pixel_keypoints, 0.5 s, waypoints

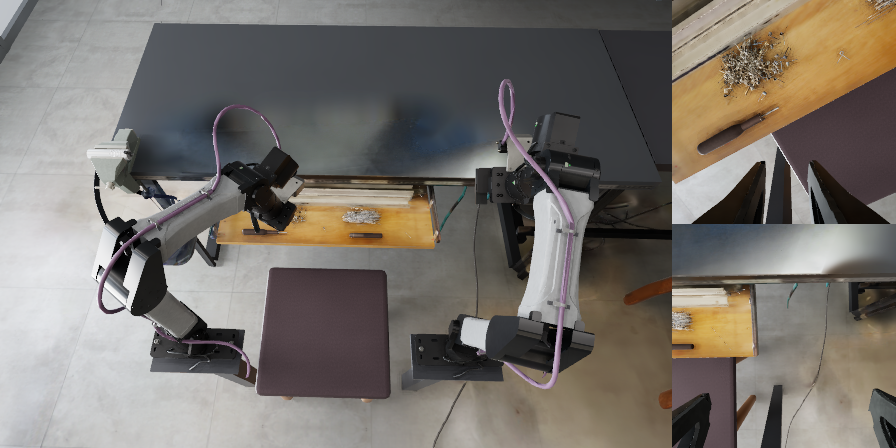R 337 -71 795, 3 0 100, 100 1 -3, 90. L -136 -15 950, 12 24 96, 86 46 -22, 25. Camera 977, -1 -46 -89

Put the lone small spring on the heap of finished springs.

L475477594488506581478494581
